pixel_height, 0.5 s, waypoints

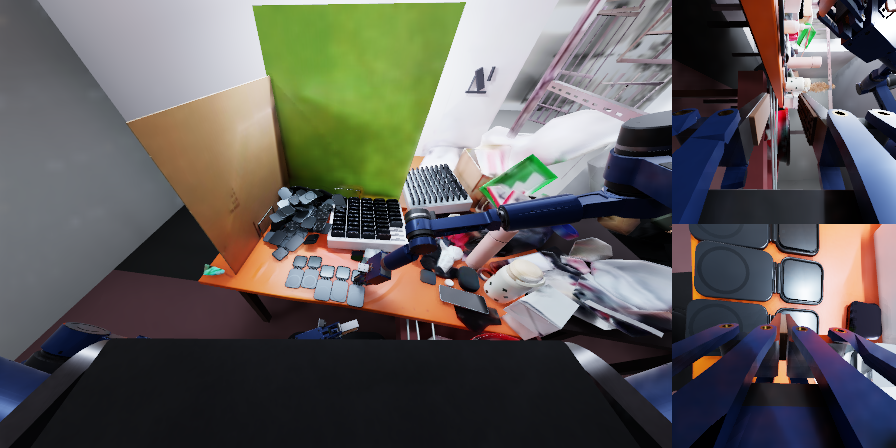R 81 661 334, -39 90 20, 21 -12 97, 0. L 55 677 175, 95 0 30, 0 -100 0, 30. Base. Camera 682, 0 73 68, 100 0 0

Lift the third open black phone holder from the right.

R358282021501500500500 L353326006500500500501 B500500500
